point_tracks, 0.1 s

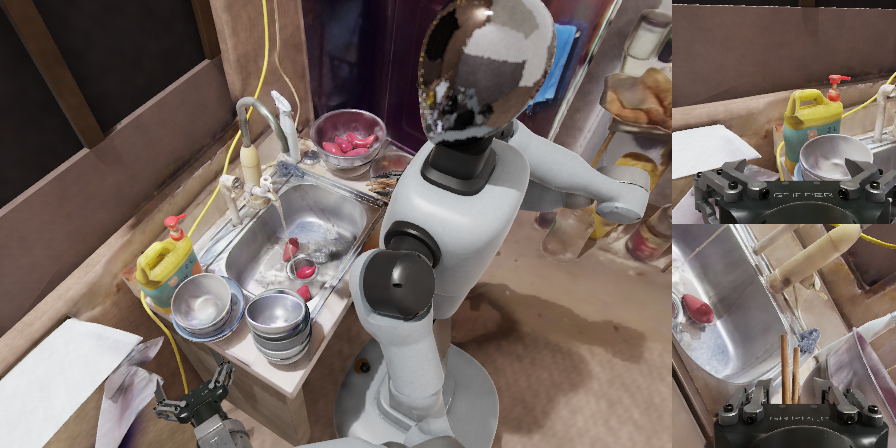R 119 -122 1340, -86 -6 50, -6 -97 -23, 42. L -289 264 818, -56 -42 72, 81 -45 37, 102. Camera 1039, -1 -64 -77
0: (411.0, 185.3, 1.280)
1: (374.8, 194.6, 1.347)
2: (373.9, 174.7, 1.333)
10: (205.3, 409.0, 0.732)
11: (213.1, 345.4, 0.841)
12: (152.4, 381.9, 0.795)

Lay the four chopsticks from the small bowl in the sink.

0: (408.6, 187.4, 1.286)
1: (372.0, 190.7, 1.350)
2: (372.2, 177.4, 1.338)
